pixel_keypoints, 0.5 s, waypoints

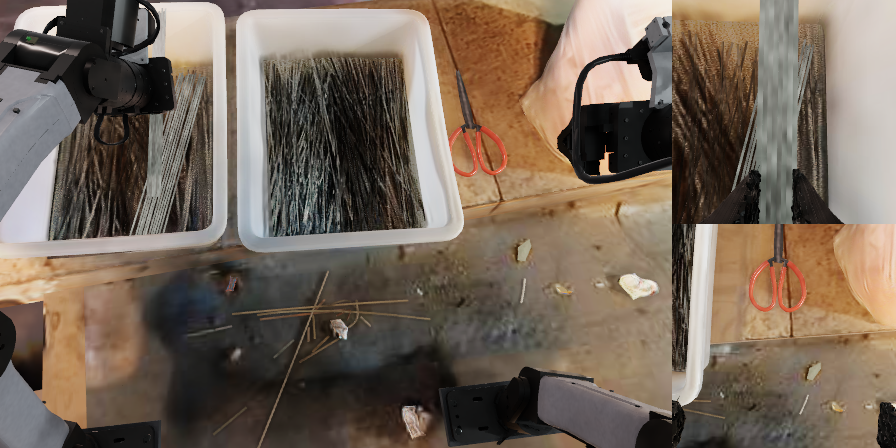R 298 -93 522, -11 -13 99, 99 -8 10, 94. L -260 -188 678, -3 -18 98, 100 -9 2, 18. Camera 743, 6 -34 -94

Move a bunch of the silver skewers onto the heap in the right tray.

L453305494478315491465318497
